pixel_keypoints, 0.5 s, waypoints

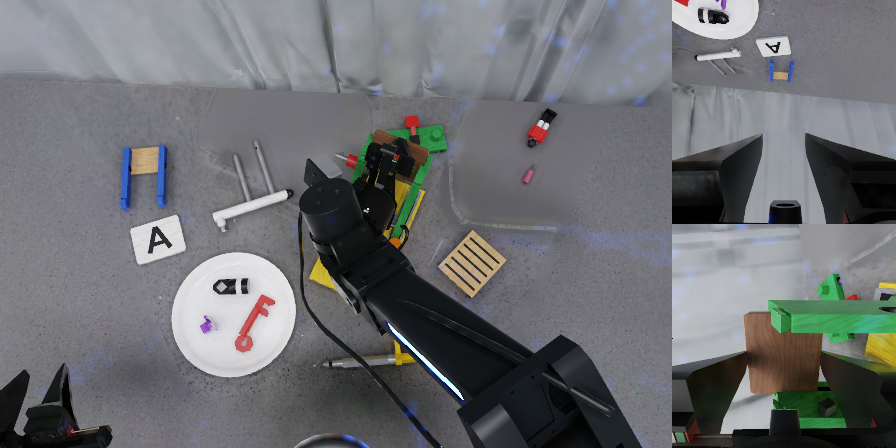R 83 -87 680, 38 -69 62, -15 62 77, 64. L -285 152 473, -12 -56 82, -99 16 -3, 36. Camera 768, 0 -31 -95

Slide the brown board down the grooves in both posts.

R529500508562396531555428484 L152892499178740499240725500
